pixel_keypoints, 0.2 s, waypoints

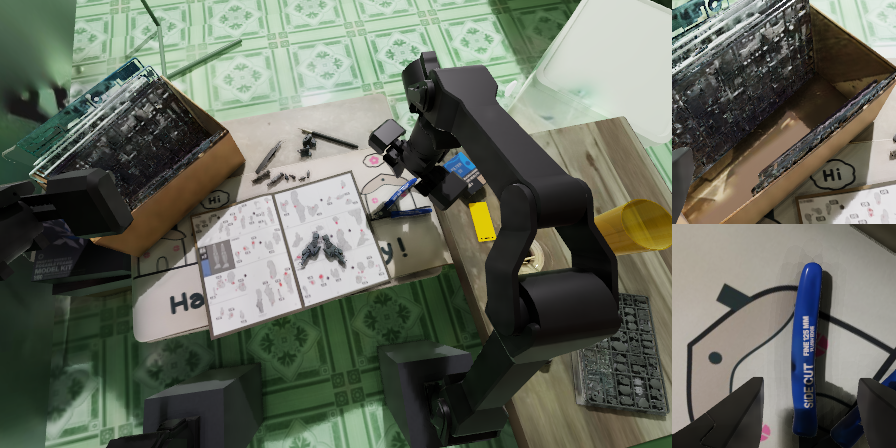R 141 -86 578, 0 29 96, 68 70 -21, 36. L -307 -45 330, -11 -52 84, 99 -14 5, 86. Camera 584, 0 -29 -96

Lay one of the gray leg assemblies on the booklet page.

R577395496549428497574455497 L137534499
